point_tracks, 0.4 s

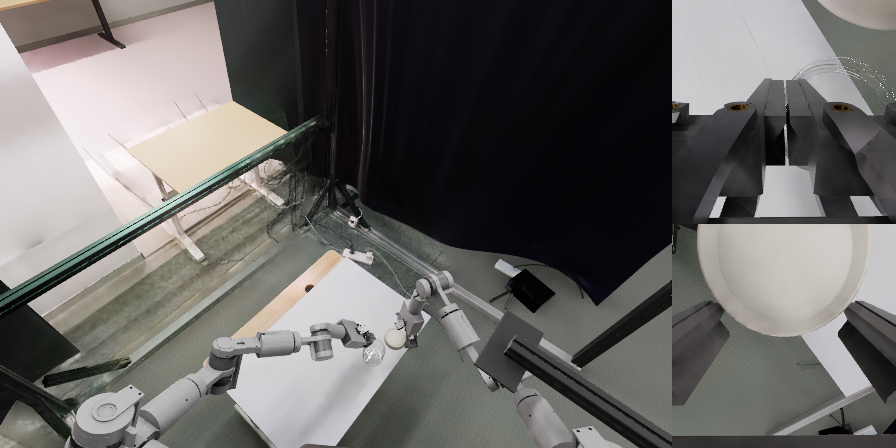R 258 429 1376, -4 67 75, -24 -73 64, 67. L 136 443 1404, 55 32 77, 42 69 -59, 1. Camera 1459, 3 -67 -74
0: (409.5, 321.8, 1.286)
1: (407.7, 347.1, 1.348)
2: (399.5, 326.0, 1.404)
10: (355.2, 334.8, 1.312)
11: (372.2, 339.9, 1.398)
12: (369.6, 335.2, 1.410)

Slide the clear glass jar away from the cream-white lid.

0: (403.5, 325.5, 1.276)
1: (400.3, 346.3, 1.349)
2: (395.5, 333.8, 1.382)
10: (337.6, 323.7, 1.337)
11: (355.3, 329.2, 1.423)
12: (353.0, 324.9, 1.435)
